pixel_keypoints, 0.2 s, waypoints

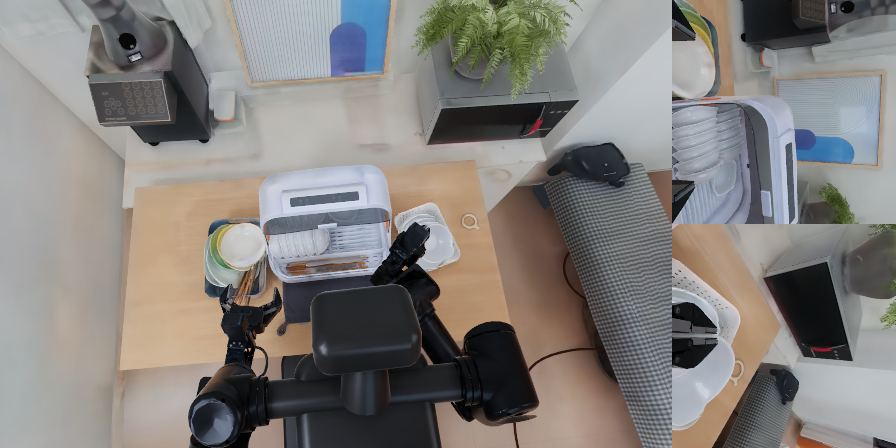R 247 22 1159, 59 -48 65, 75 63 -22, 4. L -203 147 1026, 7 -83 56, 100 6 -3, 107. Camera 1294, -2 -32 -95

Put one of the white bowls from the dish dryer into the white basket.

R567543499586508498590513499
